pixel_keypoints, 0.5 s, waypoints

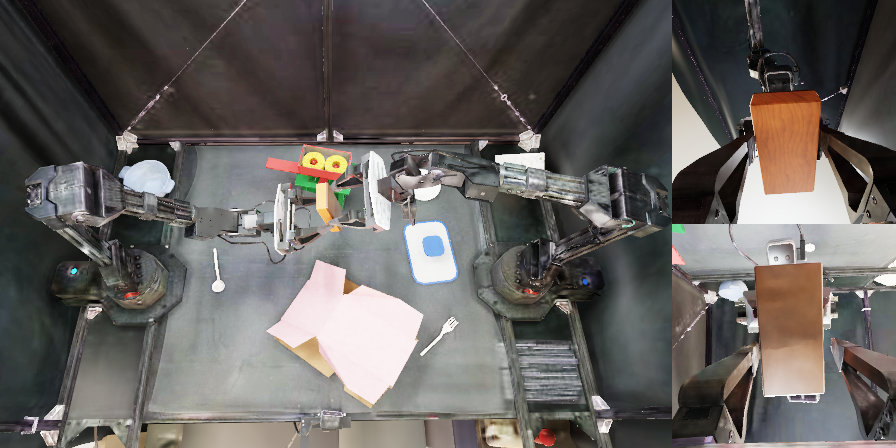R -4 -36 815, -78 27 56, 2 91 -41, 63. L -16 -23 851, 97 -10 -21, -1 -91 41, 54. Camera 1033, 1 -42 -91

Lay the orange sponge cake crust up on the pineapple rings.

R548442499495460487496484512 L437493501492472491492495511
